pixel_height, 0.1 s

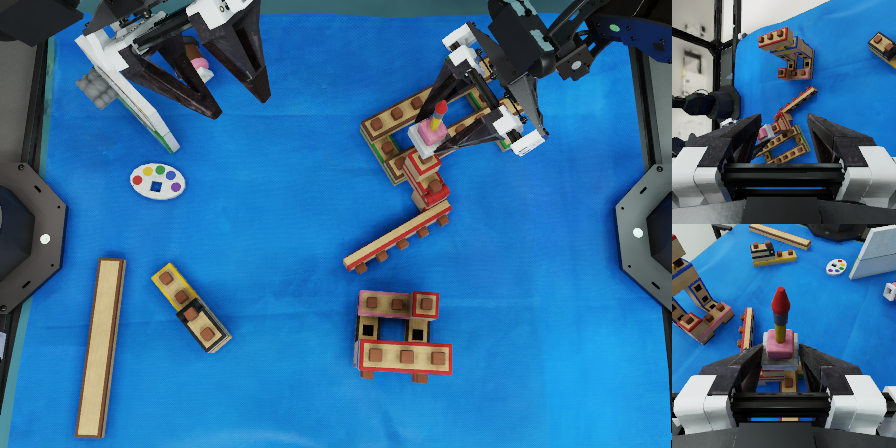R 124 627 261, -76 50 -41, -48 0 88, 37. L -84 445 216, 46 65 -60, -82 57 -1, 51. Camera 770, 1 97 23, 100 -1 0

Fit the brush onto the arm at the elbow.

R433132140500501501463 L228095324500500500501
